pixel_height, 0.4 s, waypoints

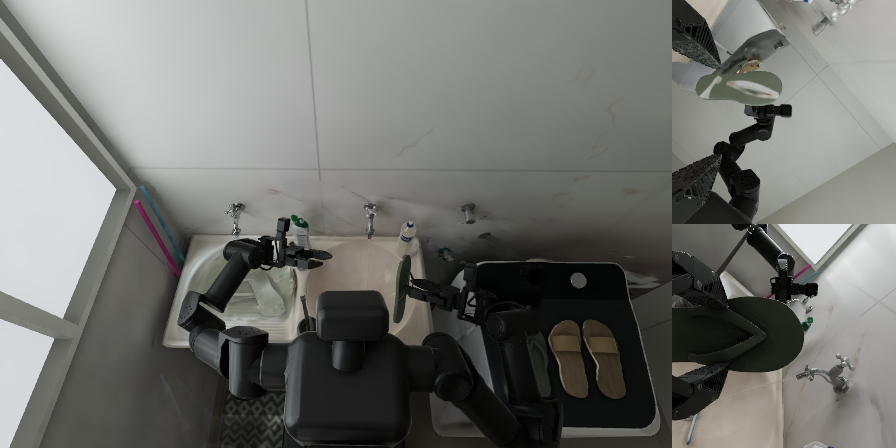R 226 1136 451, -83 33 46, 55 63 55, 59. L -23 1098 515, 95 -17 -26, -30 -73 -61, 95. Camera 1398, -1 86 52, 100 1 0

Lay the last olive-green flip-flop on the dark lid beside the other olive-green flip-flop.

R446308202476514456459 L332262299500500501500
